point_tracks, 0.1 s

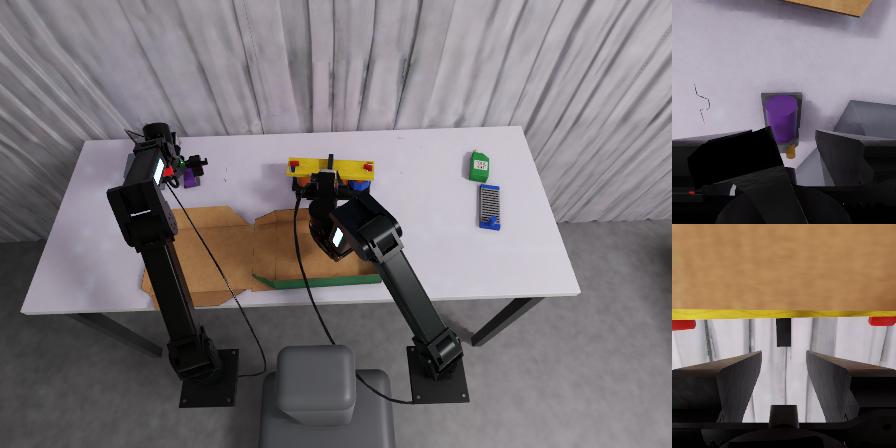R -19 -140 1101, 6 -85 51, -100 -6 3, 40. L -453 -147 1172, -10 8 99, -97 21 -11, 61. Camera 1004, -2 -50 -87
0: (326.0, 209.8, 1.039)
1: (340.0, 174.6, 1.100)
2: (318.6, 173.4, 1.102)
10: (171.4, 165.4, 1.053)
11: (170.4, 177.4, 1.167)
12: (197.8, 172.0, 1.176)

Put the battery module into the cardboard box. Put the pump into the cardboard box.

0: (326.3, 202.5, 1.062)
1: (340.7, 168.7, 1.124)
2: (319.7, 167.5, 1.126)
10: (175.3, 168.0, 1.084)
11: (173.7, 179.8, 1.198)
12: (200.7, 174.3, 1.207)
